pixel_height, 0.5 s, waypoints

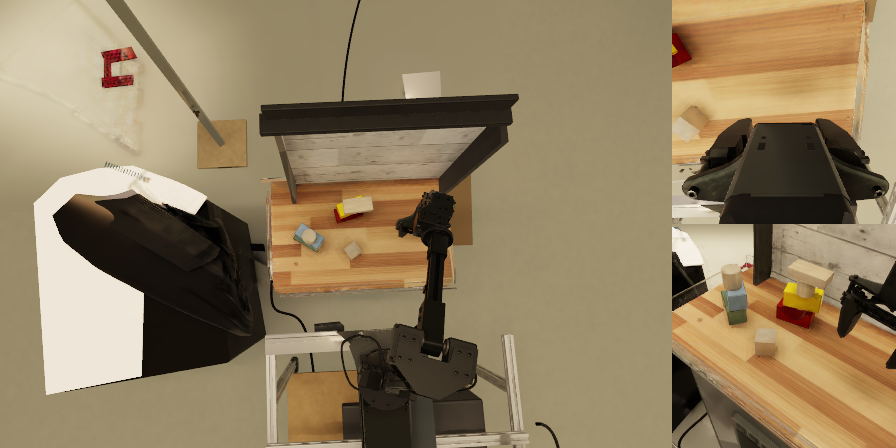R 166 821 113, -4 99 -17, 100 3 -6, 52. Camera 910, 0 99 16, 100 0 0

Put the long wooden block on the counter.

R395216127509569495500
